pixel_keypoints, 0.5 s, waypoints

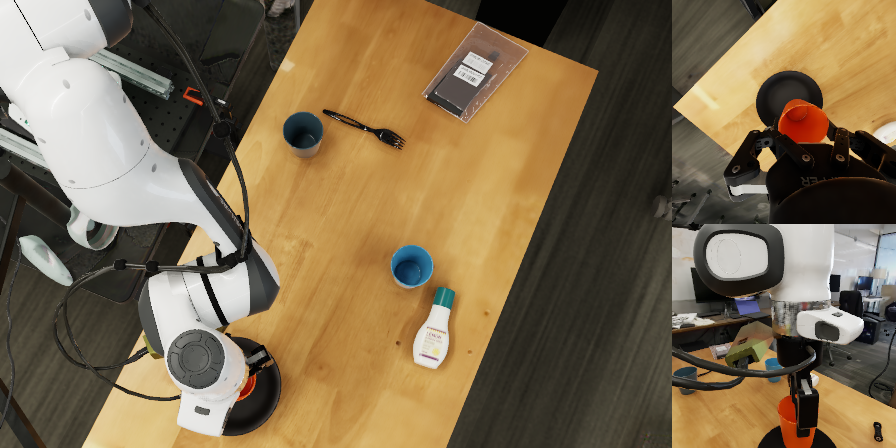R -167 254 1243, 1 27 96, 87 -47 13, 76. Camera 1420, 0 -25 -97

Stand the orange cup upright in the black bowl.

R381736498377753500407728496
